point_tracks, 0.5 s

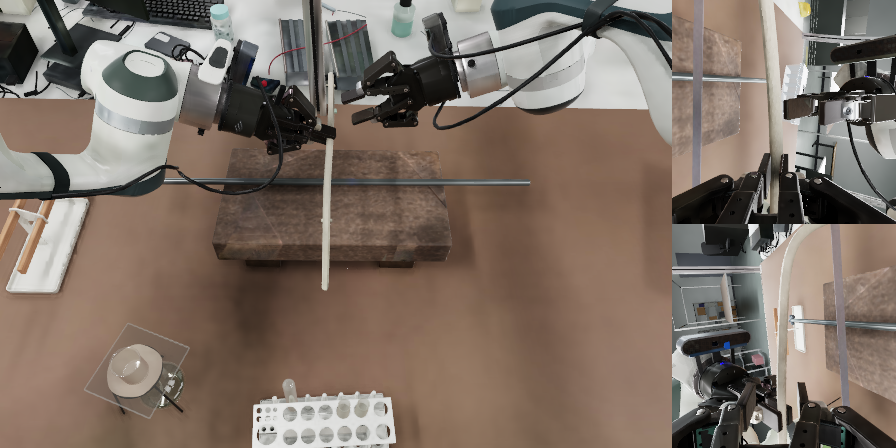R 30 -191 801, -92 25 29, 38 57 73, 42. L -16 -143 785, 92 21 32, 38 -56 -73, 11. Camera 932, 2 -55 -83
0: (425.7, 83.3, 0.766)
1: (347.4, 93.2, 0.778)
2: (360.8, 121.3, 0.823)
10: (253.2, 113.9, 0.747)
11: (329.6, 128.2, 0.774)
12: (322.6, 141.5, 0.796)

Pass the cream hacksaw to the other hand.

0: (397.4, 92.9, 0.786)
1: (322.0, 102.7, 0.800)
2: (335.4, 128.2, 0.842)
10: (253.2, 113.9, 0.747)
11: (328.4, 130.6, 0.778)
12: (323.8, 139.2, 0.792)
